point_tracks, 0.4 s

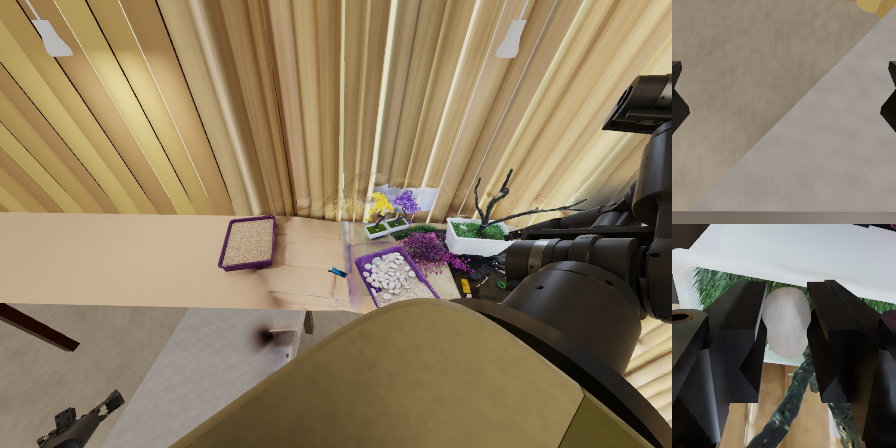R 665 50 861, -4 25 97, -99 10 -6, 17. L -657 497 625, -45 13 88, 80 -38 46, 77. Base. Head -34 41. Camera 795, 0 -75 -67
0: (541.4, 230.4, 0.745)
1: (517.0, 236.9, 0.862)
2: (507.8, 237.9, 0.860)
10: (70.5, 436.0, 0.519)
11: (117.9, 392.9, 0.648)
12: (72.0, 419.6, 0.603)
base: (0.000, 0.000, 0.000)
head: (-0.600, 0.723)

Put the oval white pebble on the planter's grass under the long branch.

0: (537.3, 227.8, 0.764)
1: (513.2, 234.4, 0.881)
2: (505.6, 235.2, 0.879)
10: (70.6, 435.9, 0.519)
11: (118.0, 392.7, 0.648)
12: (72.1, 419.5, 0.603)
